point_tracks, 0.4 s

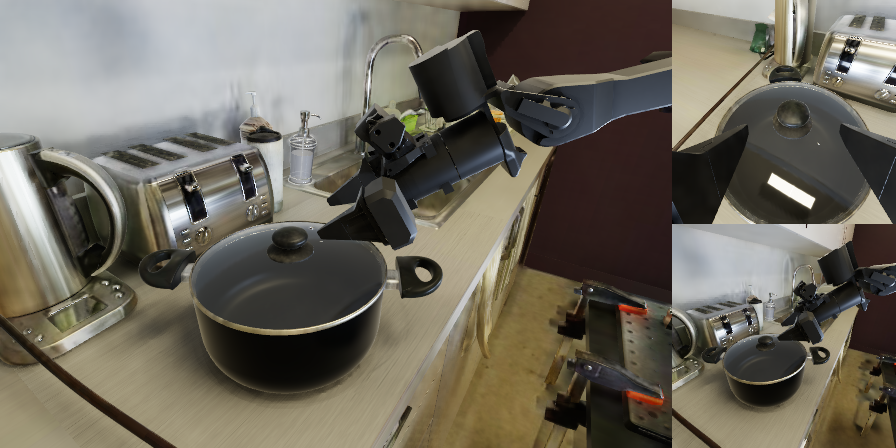R -3 -12 439, -86 41 30, 10 -44 89, 86. Camera 376, 1 -89 -45
0: (428.2, 167.6, 0.403)
1: (327.9, 235.0, 0.392)
2: (337.4, 197.0, 0.486)

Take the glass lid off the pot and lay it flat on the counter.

0: (391.8, 186.2, 0.417)
1: (294.1, 251.8, 0.406)
2: (309.4, 211.6, 0.500)
